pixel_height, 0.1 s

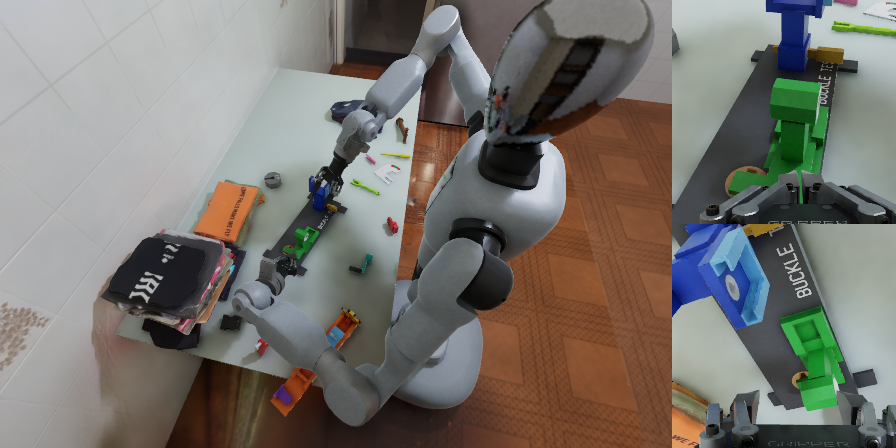R -60 853 693, -45 84 -29, 62 6 -79, 59. L -144 966 538, 25 55 80, 96 -1 -28, 4. Camera 1041, 0 82 57, 100 0 0

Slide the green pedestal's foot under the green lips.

R326192199500510502501 L296250054497508502500
